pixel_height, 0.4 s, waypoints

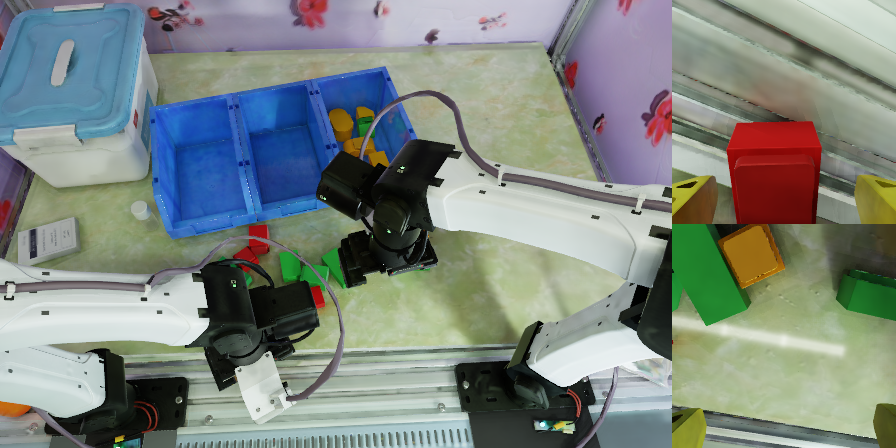R 71 609 268, -1 100 6, 96 0 27, 73. L -126 693 154, -2 100 -1, -88 -2 -48, 62. Camera 707, 0 87 50, 100 0 0

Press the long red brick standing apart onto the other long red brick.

R383270099500500500501 L256358013500499499497
